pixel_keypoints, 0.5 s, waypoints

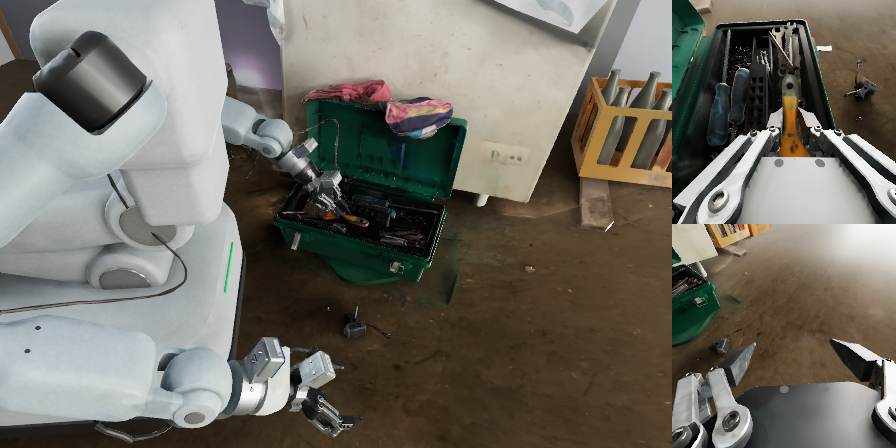R 31 302 762, 76 28 59, 33 61 -72, 101. L 32 -20 1200, 66 69 28, -43 66 -62, 22. Camera 953, 0 -75 -66

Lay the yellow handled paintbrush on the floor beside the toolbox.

L481428478510477481513471470
